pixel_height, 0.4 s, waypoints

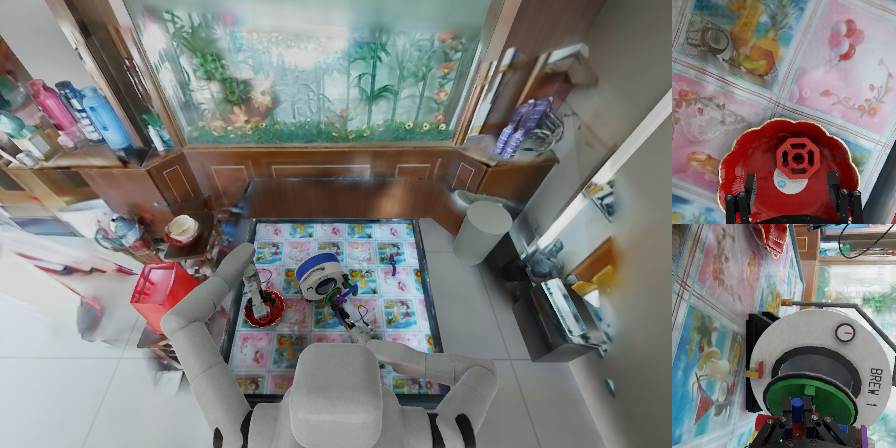R 1 1133 508, -56 27 79, -16 -96 21, 10. L -283 1166 520, 11 97 -23, -92 1 -40, 69. Camera 1237, 1 77 64, 100 -1 0

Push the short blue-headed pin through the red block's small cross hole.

R334308104500500500490 L261309066499498501501
